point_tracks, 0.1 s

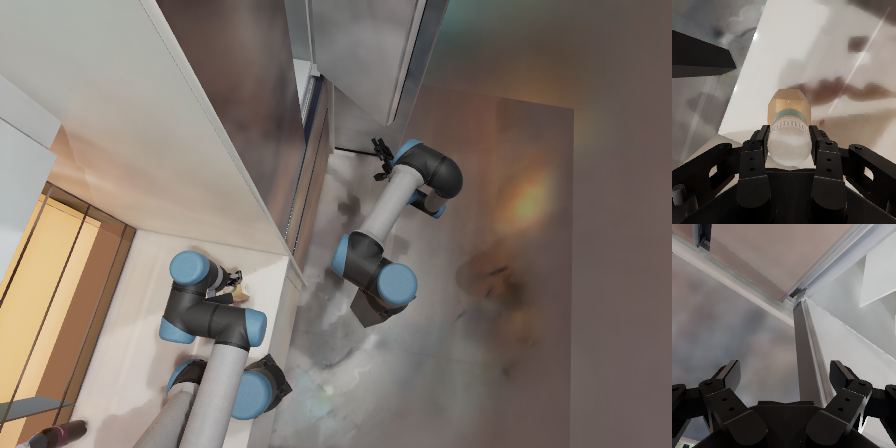R 172 -356 1574, -48 -88 8, -40 14 -90, 84. L -320 177 1079, 0 29 96, -97 24 -7, 37. Camera 2083, 0 -29 -96
0: (390.6, 164.2, 1.565)
1: (380.4, 140.4, 1.621)
2: (372.9, 138.9, 1.526)
10: (212.6, 278.6, 0.965)
11: (216.0, 287.4, 1.077)
12: (235.4, 282.4, 1.081)

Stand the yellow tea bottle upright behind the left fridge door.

0: (384.4, 172.2, 1.511)
1: (370.2, 156.3, 1.601)
2: (363.7, 147.2, 1.504)
10: (212.6, 278.7, 0.965)
11: (222.3, 285.8, 1.079)
12: (229.1, 284.0, 1.080)
